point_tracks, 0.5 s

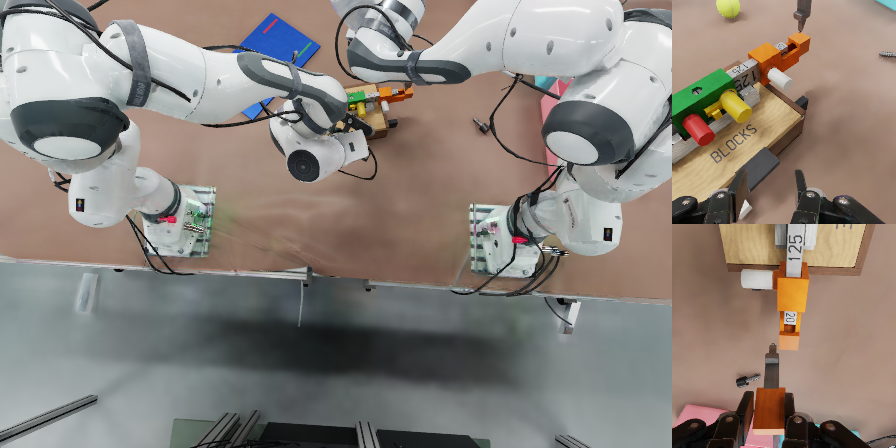R 201 -418 917, 54 11 83, -20 -95 25, 26. L 61 -245 970, 36 -39 85, 84 54 -11, 40. Camera 1035, 0 -22 -98
0: (391.4, 48.1, 0.817)
1: (411.2, 78.9, 0.912)
2: (407.0, 65.1, 0.923)
10: (342.8, 147.8, 0.869)
11: (365.8, 145.0, 0.967)
12: (348.5, 134.6, 0.974)

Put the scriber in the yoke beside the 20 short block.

0: (386.2, 50.7, 0.837)
1: (405.1, 75.1, 0.935)
2: (403.5, 68.9, 0.939)
10: (342.7, 147.9, 0.869)
11: (365.9, 145.1, 0.967)
12: (348.4, 134.7, 0.974)
